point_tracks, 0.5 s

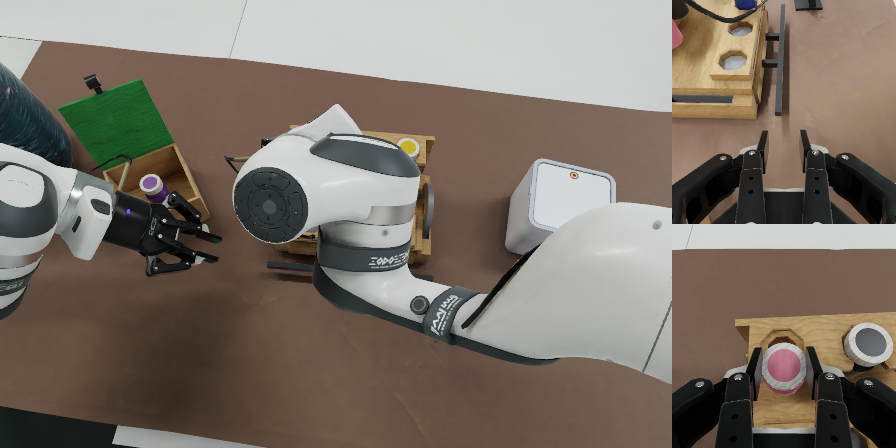R -35 -129 699, 6 -33 94, 99 13 -2, 37. L -203 40 701, 73 33 60, -6 91 -42, 32. Camera 777, 1 -42 -91
0: (304.4, 159.0, 0.586)
1: (296.7, 142.6, 0.700)
2: (331.7, 147.1, 0.699)
10: (136.9, 224.6, 0.629)
11: (208.2, 263.8, 0.690)
12: (214.2, 234.0, 0.711)

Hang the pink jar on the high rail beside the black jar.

0: (302.0, 152.8, 0.599)
1: (306.4, 139.1, 0.712)
2: (318.3, 140.4, 0.711)
10: (137.0, 224.4, 0.629)
11: (208.3, 263.6, 0.690)
12: (214.2, 234.1, 0.711)
